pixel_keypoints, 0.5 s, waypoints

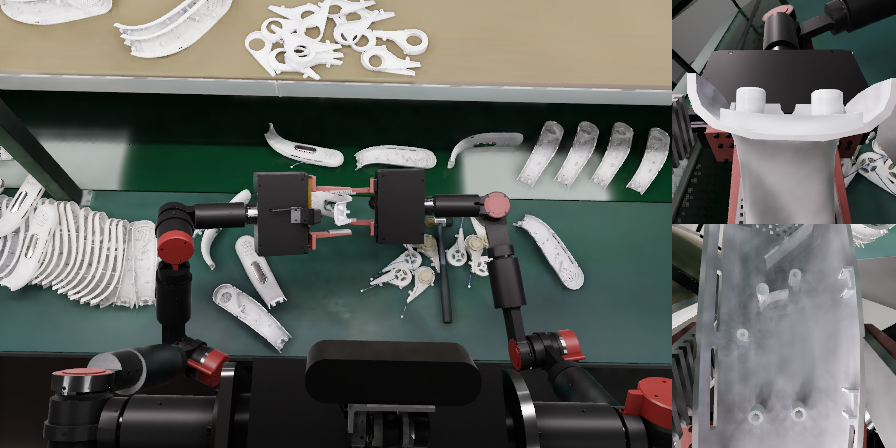R 10 -34 1060, -100 0 9, 2 98 18, 49. L 14 -23 985, 96 -4 29, -1 98 18, 69. Camera 1202, 1 -38 -92

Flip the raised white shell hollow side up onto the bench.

R567473500505463504504484497 L416490461485526464485445462
